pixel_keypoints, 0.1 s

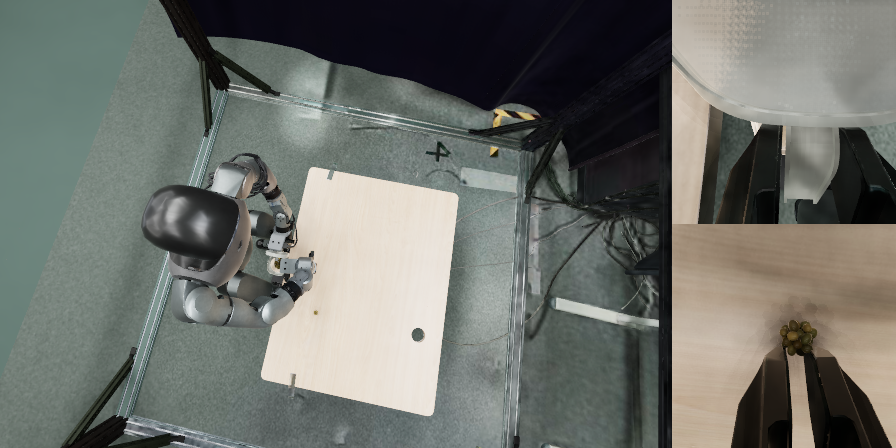R -103 163 1017, -7 20 98, 9 -98 20, 7. L -210 106 1068, -15 82 55, -98 -20 3, 20. Camera 1043, 0 -20 -98

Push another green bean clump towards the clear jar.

R466563504462568502462562500 L447503500444540500448542500
